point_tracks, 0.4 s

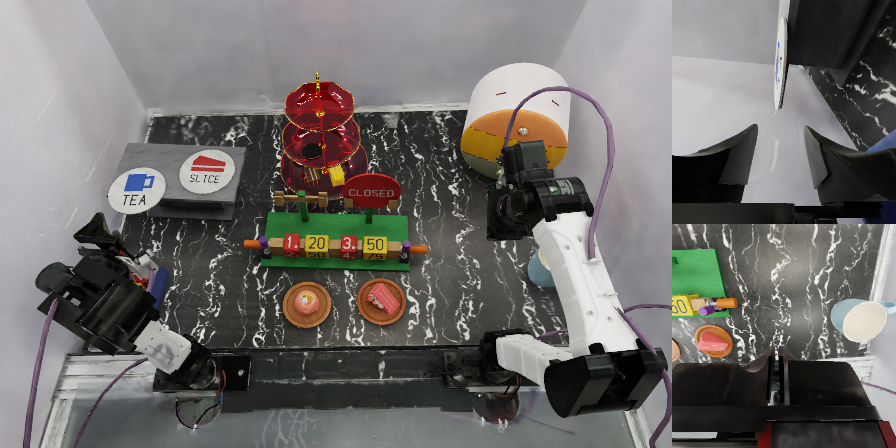R 310 16 839, 7 6 100, 100 7 -7, 5. L -497 8 941, 16 -81 57, 16 59 79, 57. Camera 940, -2 -51 -86
0: (515.2, 228.7, 0.720)
1: (487.2, 231.5, 0.840)
2: (500.2, 232.4, 0.839)
10: (83.4, 275.4, 0.873)
11: (120.3, 237.6, 0.971)
12: (99.9, 217.1, 0.910)

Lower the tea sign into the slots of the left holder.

0: (515.2, 228.6, 0.720)
1: (487.5, 231.5, 0.840)
2: (500.0, 232.4, 0.839)
10: (90.6, 272.8, 0.890)
11: (125.1, 233.3, 0.983)
12: (108.1, 215.1, 0.919)
